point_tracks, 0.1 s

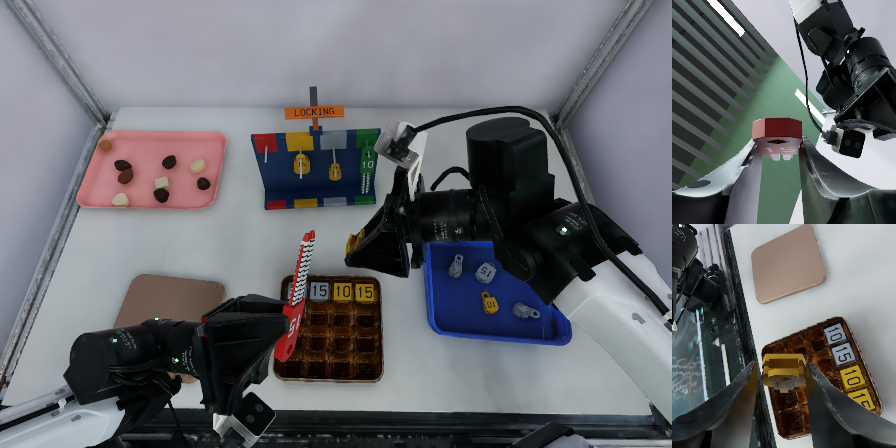R 27 25 492, -93 5 36, 27 -58 77, 31. L -48 99 383, 92 -4 -39, 37 -20 91, 26. Camera 737, 0 -49 -87
0: (457.4, 240.9, 0.449)
1: (352.7, 257.3, 0.473)
2: (361.8, 232.2, 0.512)
10: (191.1, 318.5, 0.429)
11: (297.9, 315.8, 0.404)
12: (275.1, 336.3, 0.362)

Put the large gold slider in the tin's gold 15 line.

0: (454.8, 254.5, 0.474)
1: (356.9, 269.5, 0.501)
2: (361.9, 247.7, 0.529)
10: (191.1, 318.5, 0.429)
11: (292.0, 321.1, 0.392)
12: (282.0, 330.1, 0.374)
